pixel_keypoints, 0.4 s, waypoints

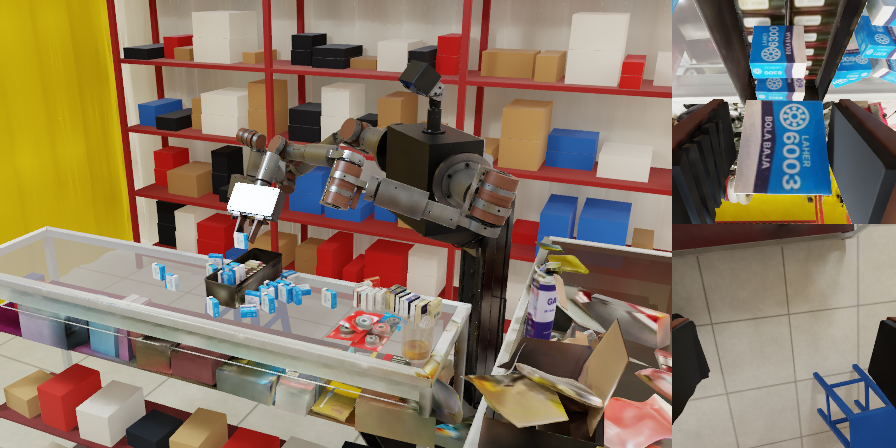R -331 -18 2343, -23 94 23, -84 -31 44, 72. L -249 34 1796, -28 92 -29, 90 15 -41, 39. Camera 801, 0 -94 -34

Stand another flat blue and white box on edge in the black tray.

R414443499418499499398487499 L423468503417529504402525503
